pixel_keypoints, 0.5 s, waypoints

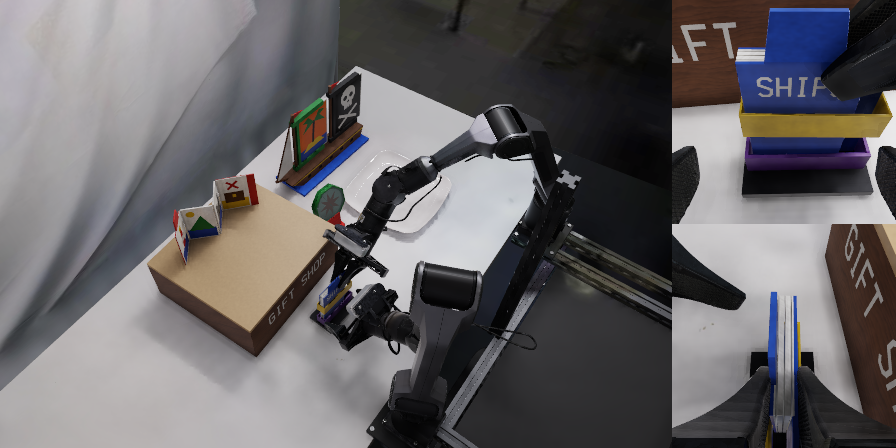R 7 121 1231, -48 86 18, -77 -51 40, 13. L 23 184 1224, -66 -14 74, 65 -60 46, 99. Camera 1158, 0 -61 -79

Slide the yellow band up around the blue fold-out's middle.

R530513500508589501498579499 L551651500529600501491659499
